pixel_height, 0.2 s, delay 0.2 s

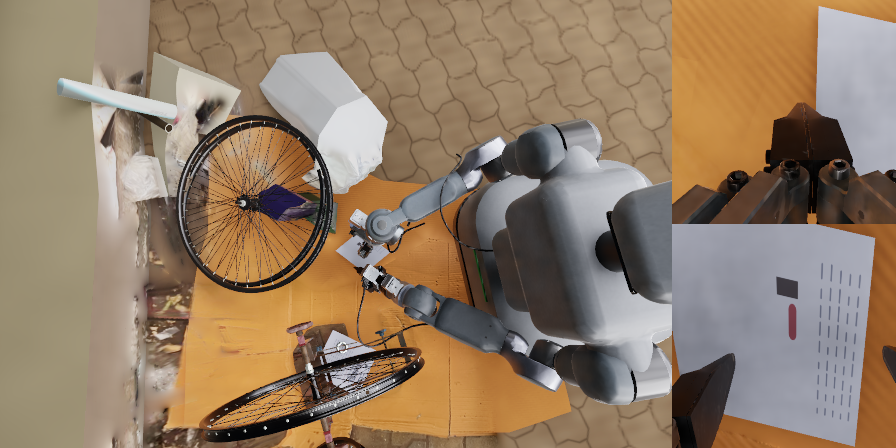R 113 1500 192, -5 100 -6, 57 8 82, 75. L 68 1499 112, -60 70 39, 55 0 83, 0. Camera 1532, 0 98 17, 100 0 0

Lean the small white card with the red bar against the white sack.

R368245030500504498501 L353266030500502500500
